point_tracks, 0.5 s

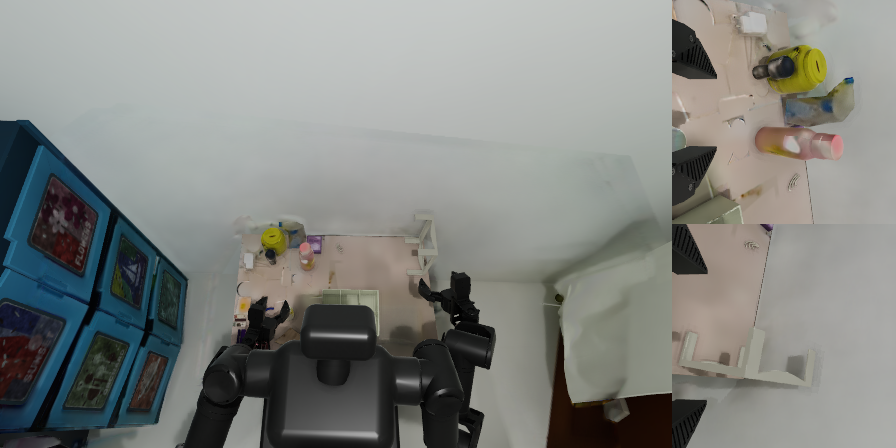R 342 178 1273, -20 -40 90, 97 -19 13, 108. L -218 283 1328, 14 -39 91, 98 19 -6, 64. Camera 1464, 2 -47 -88
0: (451.2, 295.1, 1.166)
1: (417.3, 279.2, 1.265)
2: (451.9, 271.6, 1.281)
10: (265.4, 323.2, 1.219)
11: (287.0, 304.5, 1.325)
12: (264.4, 299.8, 1.331)

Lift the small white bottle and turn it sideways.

10: (269.3, 330.1, 1.234)
11: (291.0, 313.2, 1.342)
12: (269.3, 307.7, 1.350)
